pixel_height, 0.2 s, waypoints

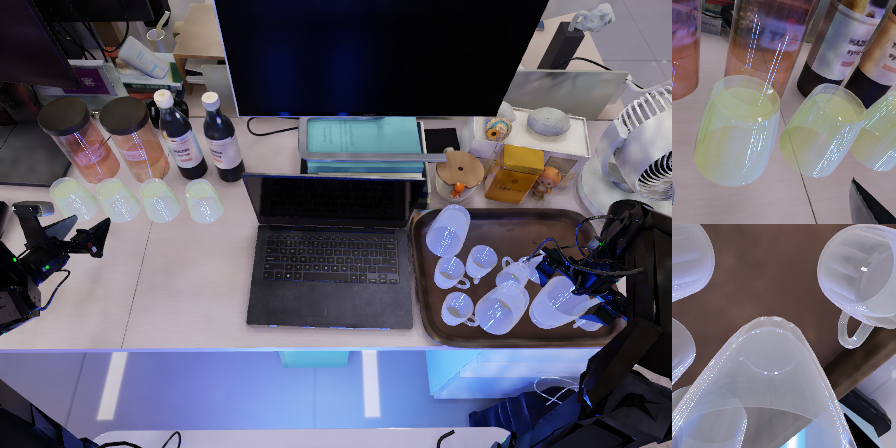R 430 756 295, -1 100 -2, 67 -1 -74, 74. L -460 753 443, 34 29 90, 92 -31 -24, 85. Camera 847, 2 86 51, 100 -2 0

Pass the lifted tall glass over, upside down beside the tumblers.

R565299095499500499459 L101226098494505489501
